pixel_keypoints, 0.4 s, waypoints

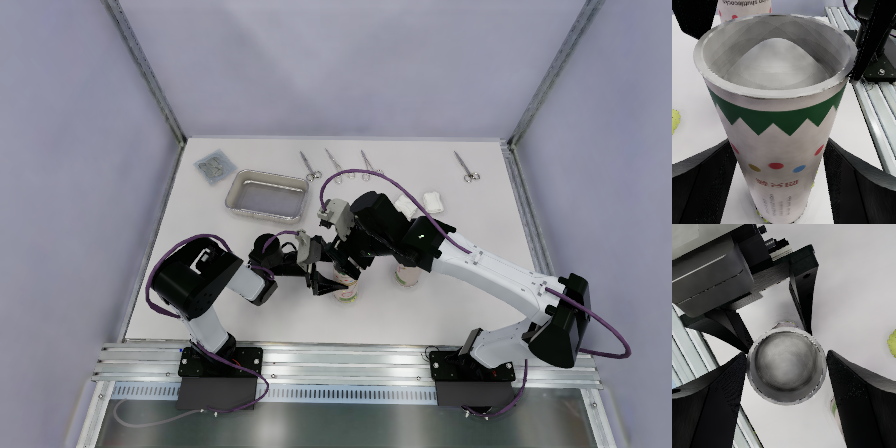R 19 70 831, -64 10 76, 44 -77 47, 65. L 20 121 906, 100 4 -3, -5 85 -53, 64. Camera 963, -1 -52 -86

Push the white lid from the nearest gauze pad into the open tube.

R545544511498576507517523516 L460571499507594503509556495
